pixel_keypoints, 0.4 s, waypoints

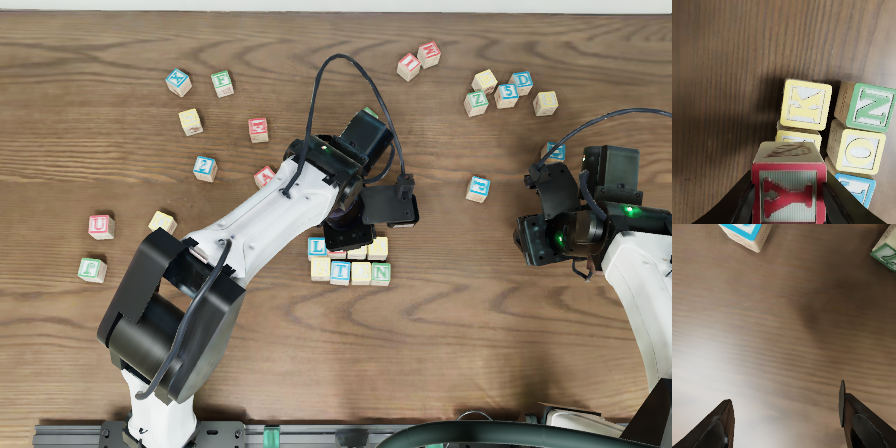R 292 15 856, -11 3 99, 97 -22 11, 50. L 33 9 876, 24 31 92, 13 93 -34, 29. Camera 911, 2 -33 -94

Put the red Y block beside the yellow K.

R747515491682519494731511491 L508467501528532499528492497
